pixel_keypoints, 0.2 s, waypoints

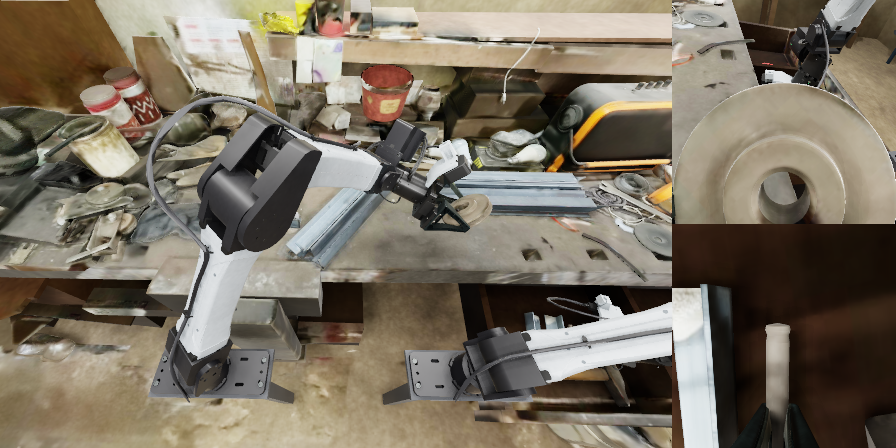R 606 297 671, 1 35 94, 95 28 -12, 10. L 252 -25 543, 89 46 3, -29 61 -74, 93. Camera 561, 0 -58 -81

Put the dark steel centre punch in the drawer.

R790678506742669506750673506 L572442500624502519622465485
